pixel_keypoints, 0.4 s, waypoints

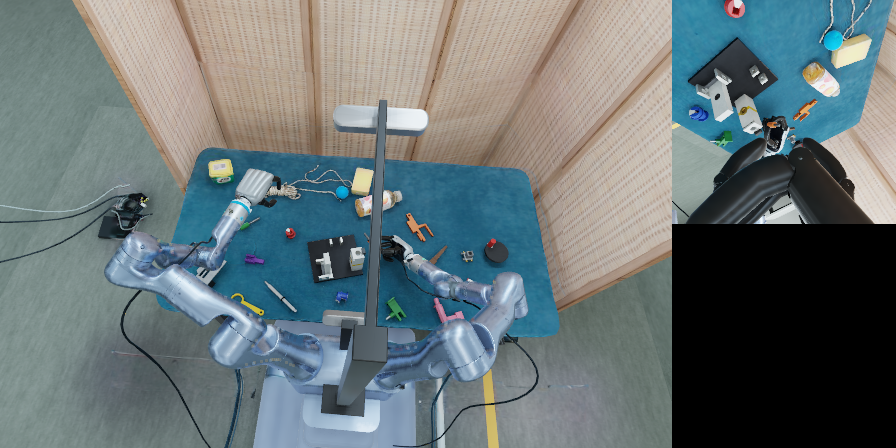R 129 75 1324, -91 -38 -18, 3 -49 87, 14, tips -28 100 106, -50 112 131, -52 87 95, -55 85 65, -70 83 53. L -180 -88 1160, 63 28 72, 32 -94 9, 31, tips 22 99 117, 44 120 138, 38 76 82, 48 74 63, 62 70 51. Camera 1297, 2 -47 -88

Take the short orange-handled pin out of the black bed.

R562579477541542477541540469t500500500i500500500 L448435510479452506477470496
